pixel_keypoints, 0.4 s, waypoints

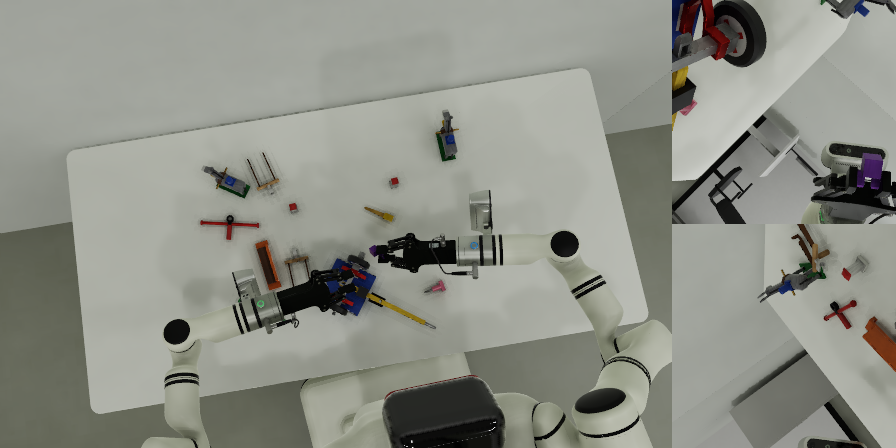R 92 58 1176, -97 4 22, 19 69 70, 20. L 20 109 1159, 94 -30 14, -15 -77 -61, 28. Camera 1385, -1 -16 -99

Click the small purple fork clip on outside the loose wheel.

R608552502544553503545564491 L450617501509574502511598499
